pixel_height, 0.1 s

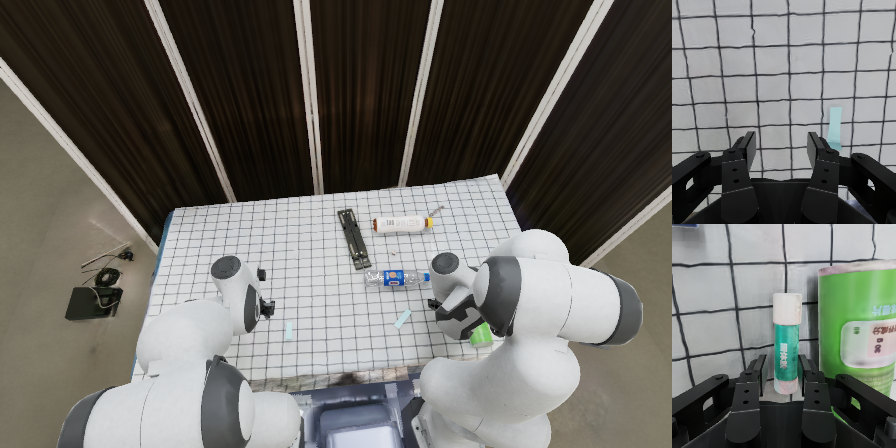R 343 1127 424, 27 96 -2, 96 -27 -1, 28. L -267 1046 384, 1 100 2, 100 -1 0, 46. Camera 1159, -2 82 57, 100 3 0

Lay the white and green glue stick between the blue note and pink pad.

R450310027502500501500 L254316115499501502501
